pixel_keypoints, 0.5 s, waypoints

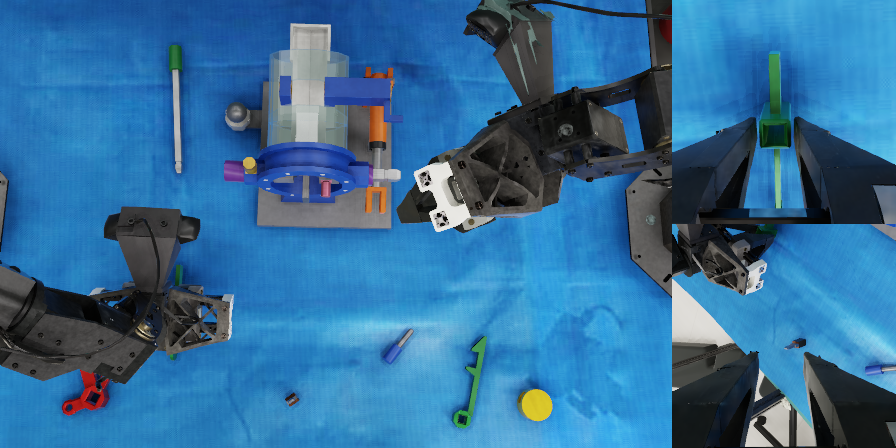R 69 -16 556, -68 25 69, 65 -24 72, 20. L -188 89 783, -2 -10 99, 100 5 3, 14. Camera 809, 2 -21 -98

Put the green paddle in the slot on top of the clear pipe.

R690261381544391396579413384 L303645337373557341356548346
